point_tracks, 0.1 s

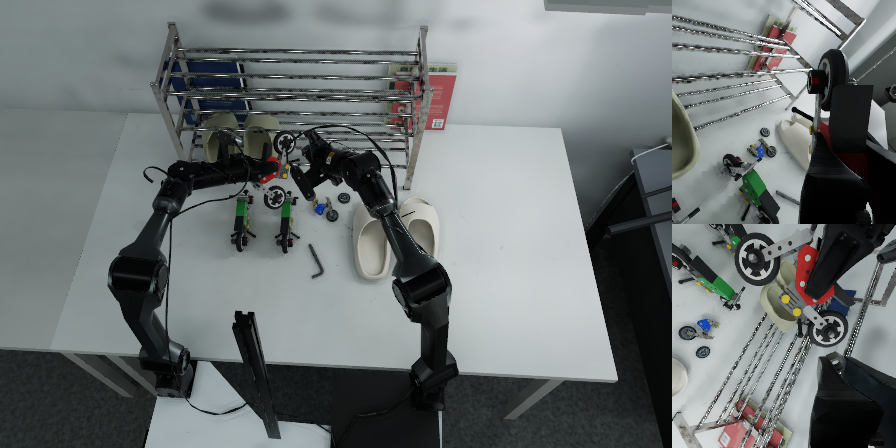R -63 -162 1260, -51 -27 82, -44 -73 -52, 16. L -156 -142 1321, 84 -19 50, 54 30 -79, 23. Camera 1351, -1 -51 -86
0: (335.2, 162.7, 1.162)
1: (312.1, 159.4, 1.269)
2: (304.9, 146.9, 1.251)
10: (223.5, 172.1, 1.260)
11: (274.9, 166.9, 1.304)
12: (266.9, 163.0, 1.338)

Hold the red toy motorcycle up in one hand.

0: (329.0, 159.1, 1.171)
1: (303.5, 152.0, 1.271)
2: (299.3, 145.3, 1.260)
10: (223.5, 172.1, 1.260)
11: (272.7, 165.8, 1.313)
12: (269.0, 164.0, 1.329)
